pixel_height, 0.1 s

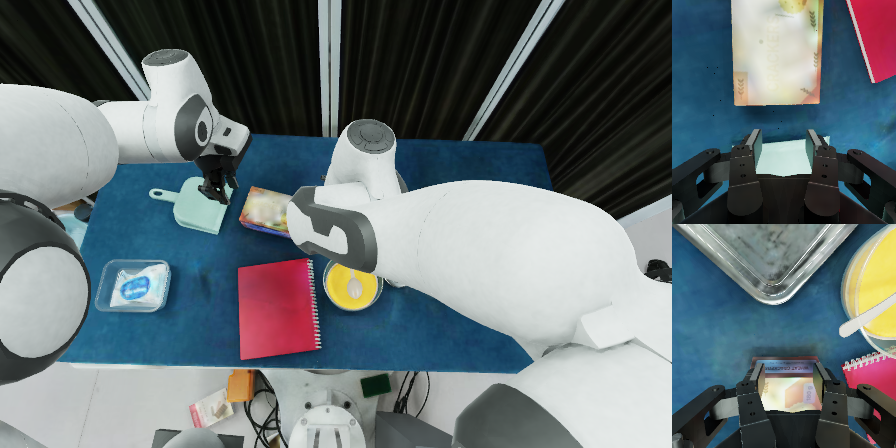R 16 743 320, -14 99 3, -25 -1 -97, 45. L -229 742 388, 7 98 -20, -25 -18 -95, 41. Camera 832, 2 92 38, 100 -3 0

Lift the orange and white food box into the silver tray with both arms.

R334219087500500500501 L228191090500501500501
